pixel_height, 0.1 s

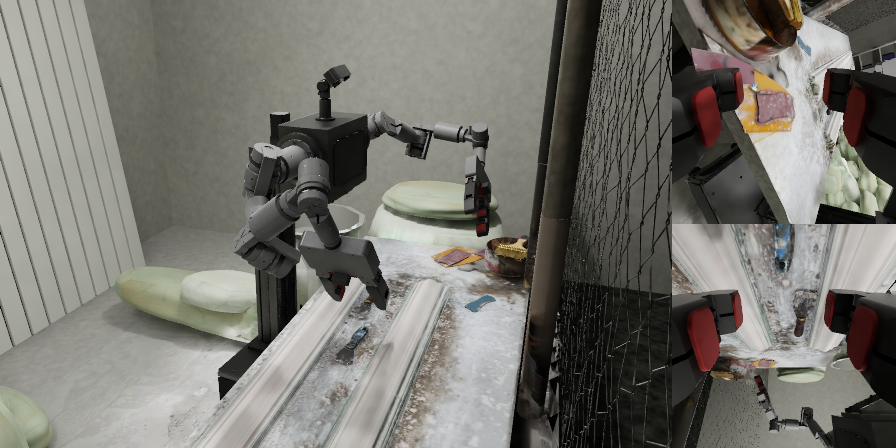R 67 732 1429, 25 78 57, -91 0 41, 106. L 521 744 2061, -19 45 -87, -53 -80 -29, 106. Base. Head 8 52. Camera 853, 0 34 94, 100 0 0

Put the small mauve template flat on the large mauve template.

R361297121500500500499 L481220110502481516499 E500500
